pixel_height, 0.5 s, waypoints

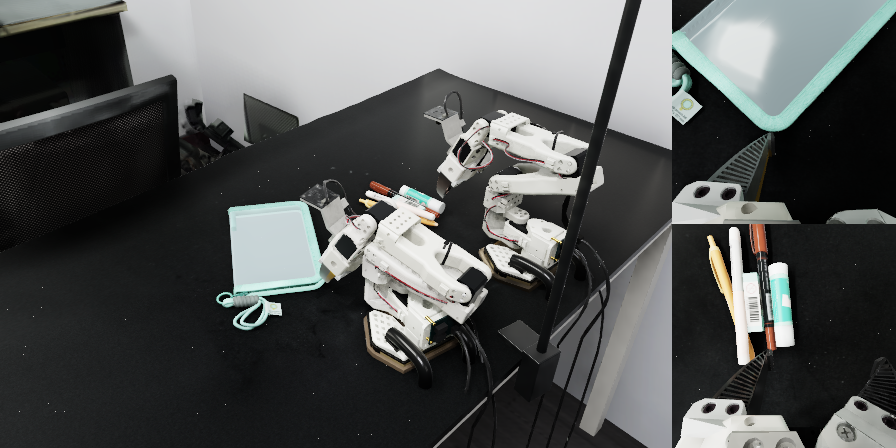R 180 534 851, -26 91 33, 73 -4 68, 72. L -4 560 679, -38 85 36, 61 -6 79, 114. Camera 587, 0 58 81, 100 0 0

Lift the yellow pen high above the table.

R392181052472471471448
